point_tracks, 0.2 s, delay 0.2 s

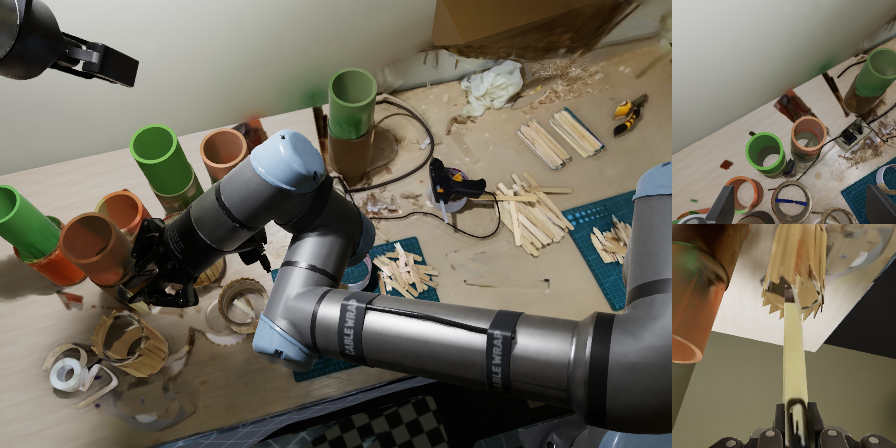R -273 90 735, -74 53 42, 46 85 -25, 19. L -266 -170 591, 10 -5 99, 96 25 -8, 87. Camera 1010, 0 -43 -90
0: (190.7, 245.1, 0.685)
1: (130.5, 277.7, 0.740)
2: (140.9, 302.6, 0.730)
10: (18.4, 36.2, 0.472)
11: (139.1, 80.1, 0.587)
12: (48.4, 57.5, 0.596)

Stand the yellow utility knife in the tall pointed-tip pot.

0: (126.3, 250.7, 0.685)
1: (77.0, 295.7, 0.738)
2: (81.4, 308.2, 0.730)
10: (18.5, 36.3, 0.472)
11: (139.0, 80.2, 0.587)
12: (48.5, 57.5, 0.596)
